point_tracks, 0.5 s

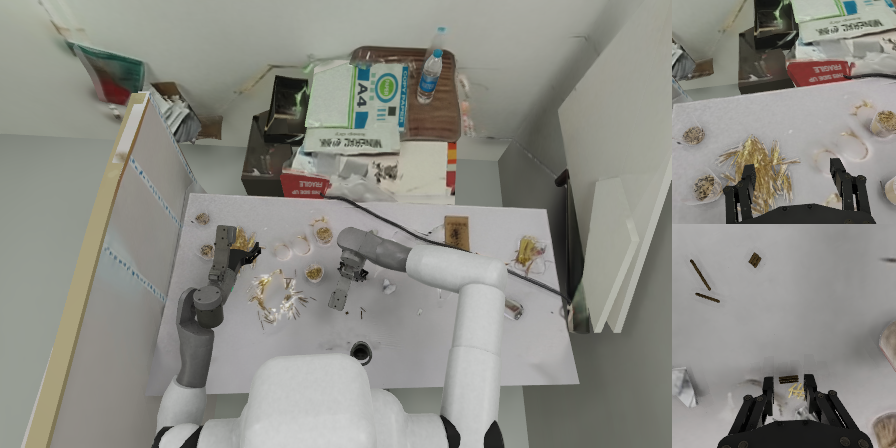R 49 160 1259, -1 39 92, -94 -32 13, 29. L -255 55 1120, 10 -51 86, 99 12 -5, 72. Camera 1253, 1 -39 -92
0: (353.9, 264.8, 1.149)
1: (359.6, 279.1, 1.256)
2: (344.6, 273.7, 1.262)
10: (227.9, 270.9, 1.017)
11: (259.0, 246.3, 1.118)
12: (225.7, 242.2, 1.122)

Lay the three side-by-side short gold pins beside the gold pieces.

0: (354.8, 261.3, 1.157)
1: (360.5, 275.5, 1.265)
2: (345.3, 271.0, 1.271)
